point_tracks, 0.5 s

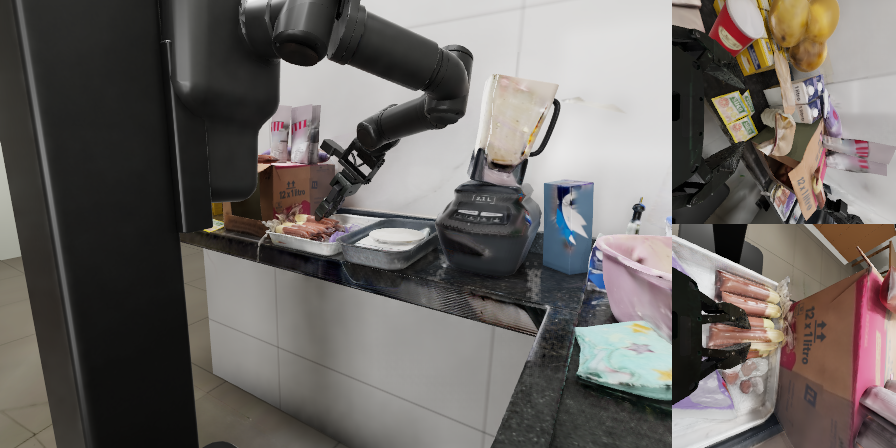R -45 -16 1168, -53 70 47, 51 -18 84, 27. L -518 -148 1318, 75 48 46, 44 17 -88, 95. Camera 299, 0 -98 -21
0: (342.5, 189.0, 1.111)
1: (316.7, 220.1, 1.148)
2: (325.1, 217.5, 1.188)
10: (149.0, 160.9, 1.263)
11: (184.9, 181.6, 1.268)
12: (181.9, 179.3, 1.369)

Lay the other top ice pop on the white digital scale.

0: (353.0, 173.6, 1.081)
1: (329.2, 205.4, 1.133)
2: (333.0, 204.4, 1.149)
